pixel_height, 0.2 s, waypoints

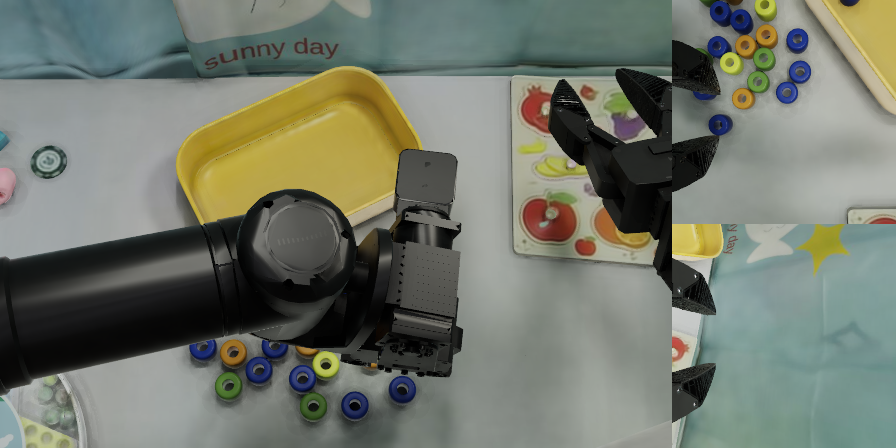R 232 654 397, -18 40 90, 98 -1 20, 49. L 56 793 173, 1 100 2, 99 -1 -15, 41. Camera 859, 0 93 37, 100 0 0

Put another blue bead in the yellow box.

R617080217504503501501 L400376051499503500501
